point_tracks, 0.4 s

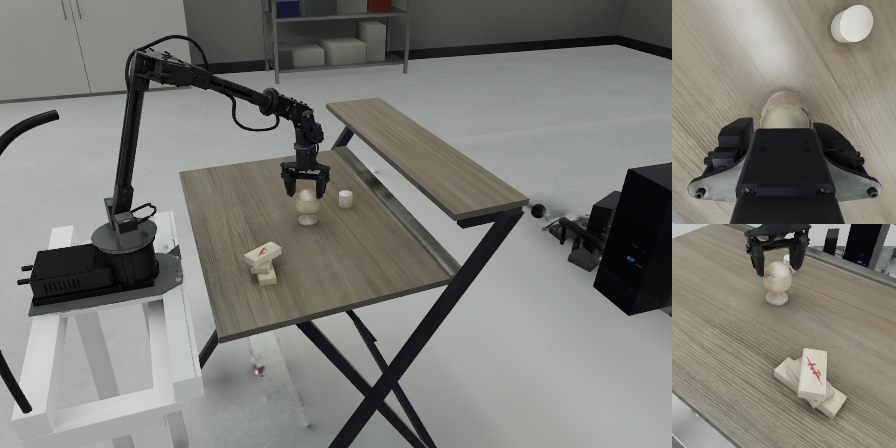R -60 -68 1077, 2 86 51, 98 10 -20, 53. Camera 554, 0 -87 -50
0: (303.0, 133.8, 1.015)
1: (288.4, 188.7, 1.084)
2: (323.7, 191.8, 1.069)

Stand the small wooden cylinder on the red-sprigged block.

0: (324.2, 119.3, 1.038)
1: (310.3, 174.2, 1.106)
2: (342.9, 176.4, 1.093)
